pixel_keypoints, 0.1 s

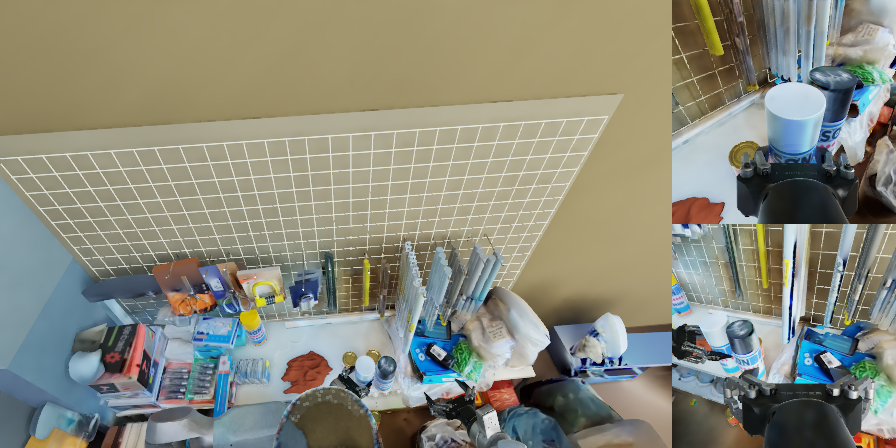R 310 486 1033, -27 -15 95, 93 -29 22, 104. L 97 510 1170, 56 -5 83, 73 52 -45, 64. Camera 1283, -3 -70 -71

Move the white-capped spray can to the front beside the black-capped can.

L510746500541739496517707504
